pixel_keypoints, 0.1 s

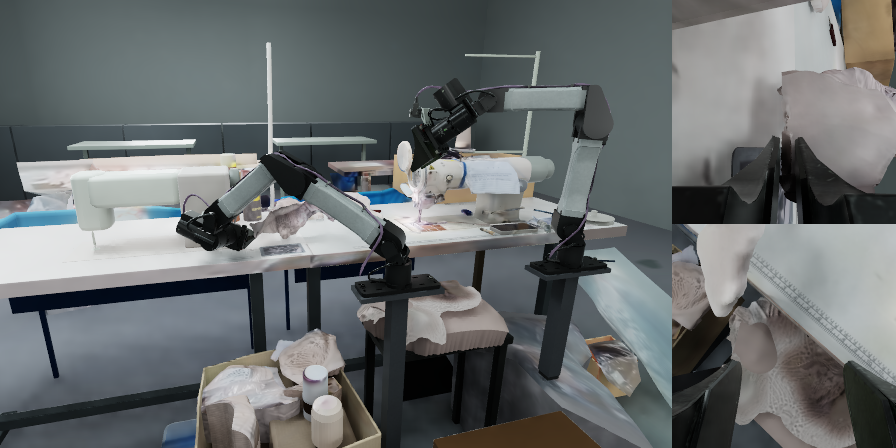R 236 -170 1167, -68 45 58, 54 -22 81, 62. L -259 32 1256, 23 -13 97, 32 -93 -20, 9. Camera 438, 0 -96 -29

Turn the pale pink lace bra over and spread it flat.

R611380498570415501580411495 L399525500418511501415520499
